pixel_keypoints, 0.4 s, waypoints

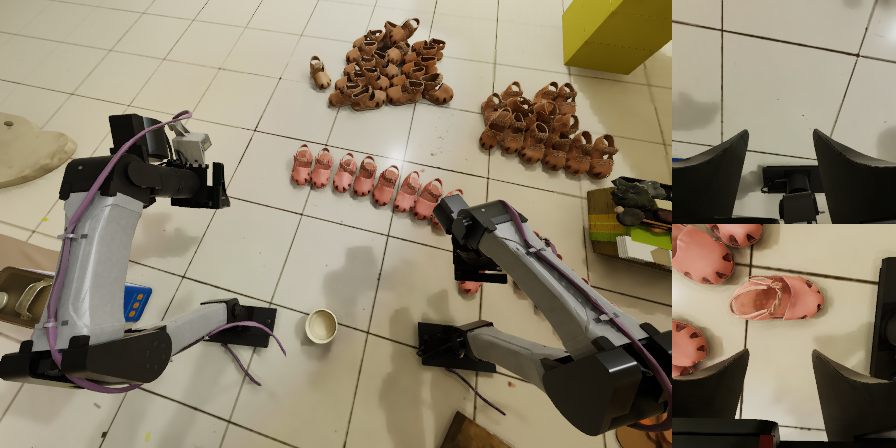R 346 103 602, 61 37 70, -16 92 -35, 68. L -305 -59 567, 8 -11 99, 99 8 -7, 68. Camera 728, -4 -34 -94

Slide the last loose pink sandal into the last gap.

R683546444656534497665588491 L341466500396467499361463500
